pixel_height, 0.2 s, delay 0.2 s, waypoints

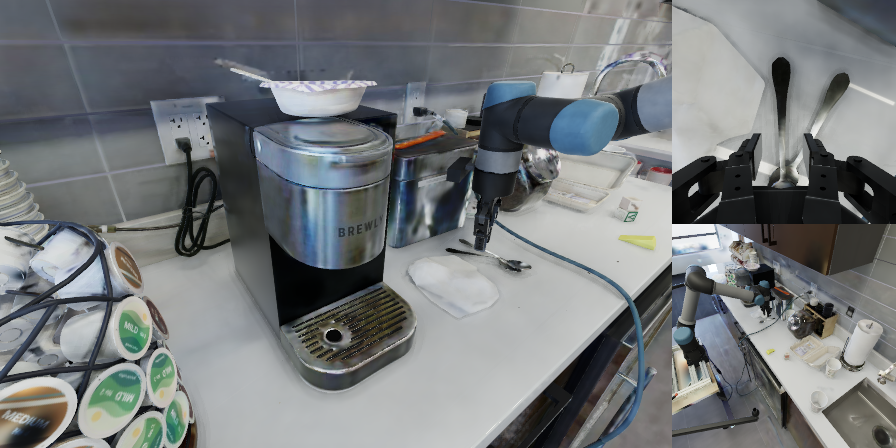R 311 357 584, 5 100 -3, 55 -1 83, 34. Camera 411, 0 48 87, 100 0 0

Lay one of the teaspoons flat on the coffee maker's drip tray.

R476249025500500501492
